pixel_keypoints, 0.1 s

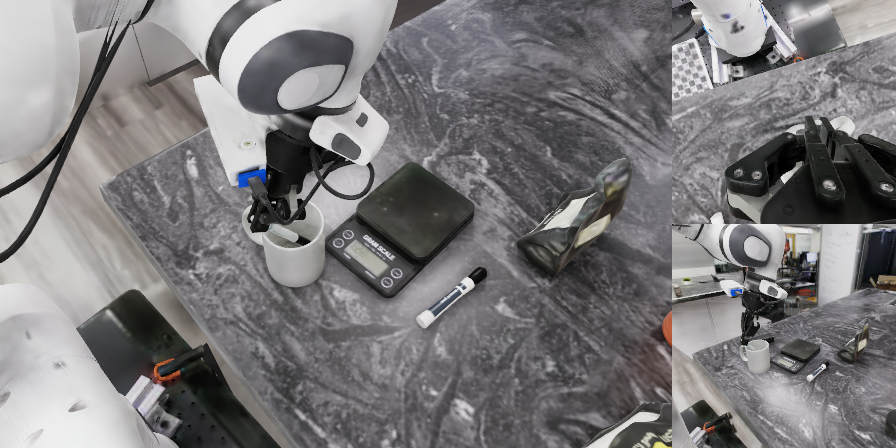R -94 -6 802, -35 64 68, -35 -77 54, 10. Camera 779, 0 -57 -82

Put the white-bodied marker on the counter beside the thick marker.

R428325401405459416400439411
